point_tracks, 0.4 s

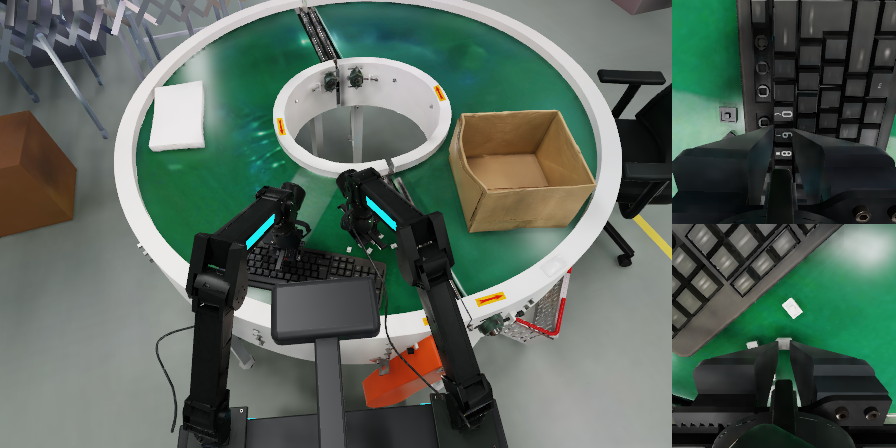R 67 49 1110, 3 57 82, -61 -64 46, 10. L -116 82 1078, 4 53 85, -19 84 -52, 15. Camera 961, -3 -57 -82
0: (361.5, 216.4, 1.011)
1: (364.2, 245.9, 1.103)
2: (357.0, 238.5, 1.117)
10: (285.0, 231.8, 0.977)
11: (290.2, 261.2, 1.069)
12: (293.5, 249.5, 1.087)

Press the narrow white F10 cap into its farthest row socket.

0: (361.5, 216.3, 1.011)
1: (362.9, 244.6, 1.105)
2: (358.2, 239.7, 1.115)
10: (285.1, 232.0, 0.977)
11: (289.5, 263.9, 1.066)
12: (294.2, 247.3, 1.092)
